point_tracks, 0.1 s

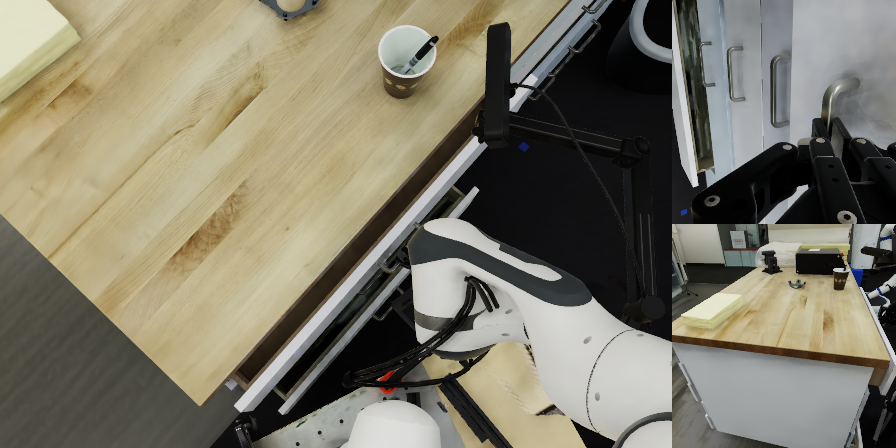R 119 62 1150, -43 -16 89, -61 -67 -42, 10. Camera 1207, 0 -26 -97
0: (444.4, 275.9, 1.044)
1: (409.4, 265.4, 1.157)
2: (399.7, 254.3, 1.144)

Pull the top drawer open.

0: (457.8, 287.2, 1.037)
1: (421.3, 275.6, 1.150)
2: (414.6, 268.0, 1.142)
